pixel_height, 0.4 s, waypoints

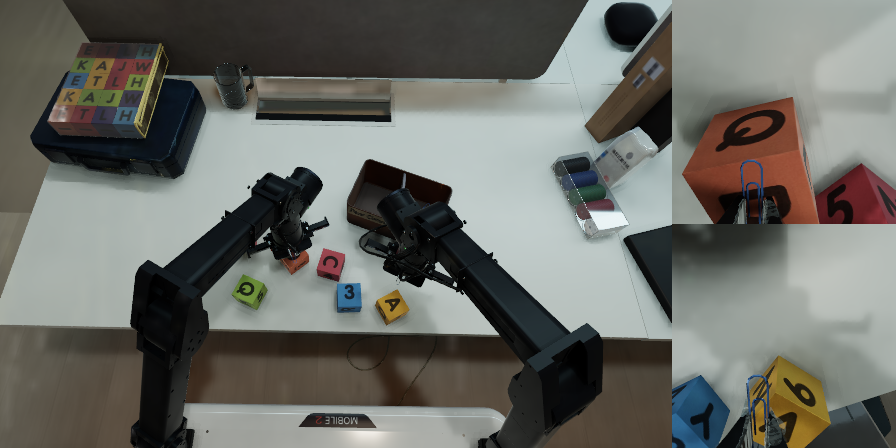R 128 792 261, -3 100 4, 89 4 -46, 8. L -97 836 324, -1 100 -2, 92 2 39, 8. Camera 895, 0 91 42, 100 0 0

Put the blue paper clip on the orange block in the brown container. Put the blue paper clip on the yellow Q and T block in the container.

R414239139509442496492 L292252059500500500492
